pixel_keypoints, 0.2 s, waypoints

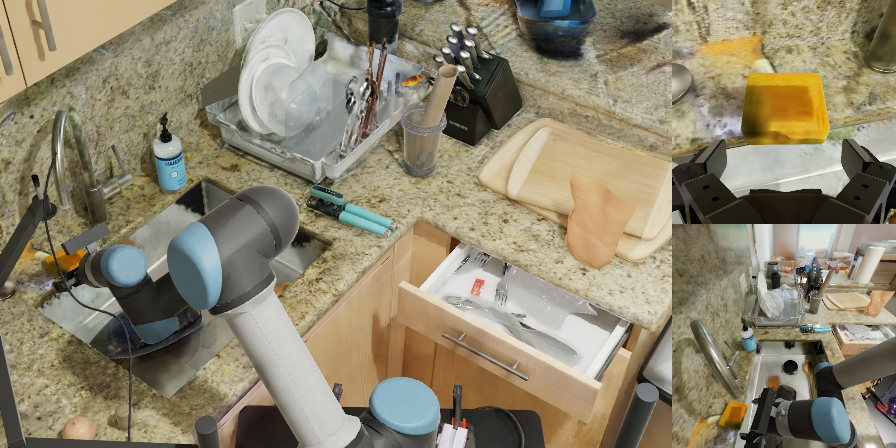R -527 97 1898, -52 8 85, 74 -46 49, 85. Camera 1563, 0 -73 -68

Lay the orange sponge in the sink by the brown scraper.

R259561508220583507266545508
